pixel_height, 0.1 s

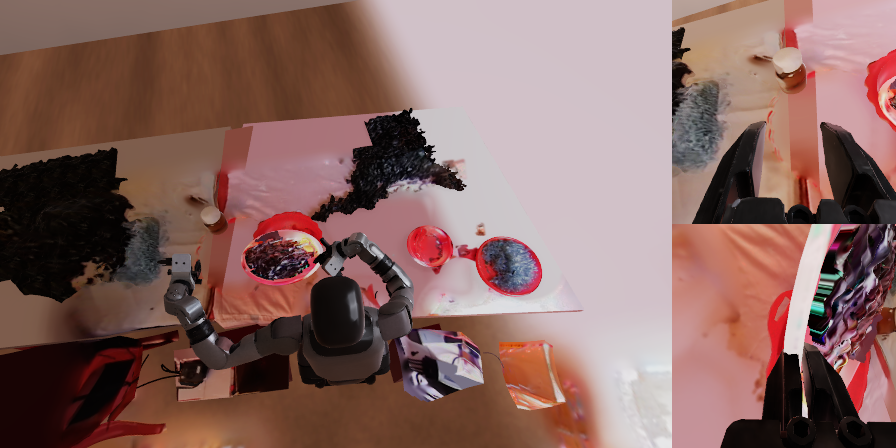R -88 1087 444, -76 65 -9, -61 -65 45, 3. L -452 969 400, -12 51 85, 98 21 1, 36. Camera 1223, -2 88 47, 100 2 0

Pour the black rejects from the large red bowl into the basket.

R317260144487501502497 L191262253500500500501
